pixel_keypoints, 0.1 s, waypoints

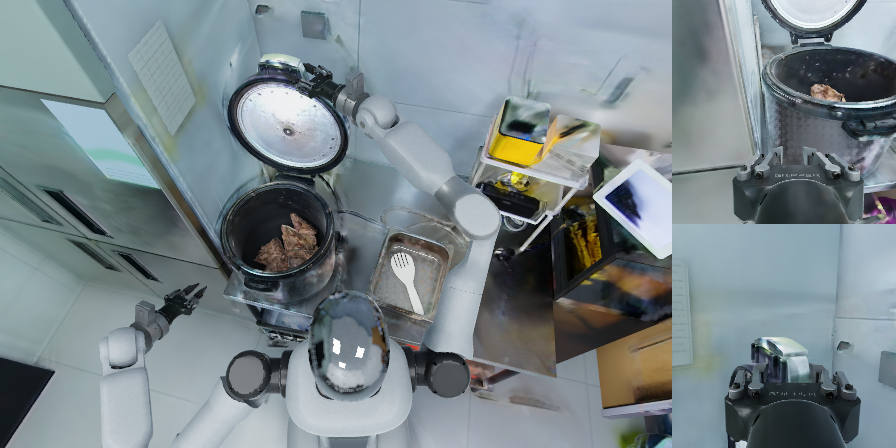R -120 -433 1033, -75 -55 35, 66 -65 38, 54. L -428 198 1165, 32 -38 87, 93 31 -21, 28. Camera 1374, -2 -52 -85

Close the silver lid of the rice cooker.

R489299498449281499465263495 L339626500373598499358588501
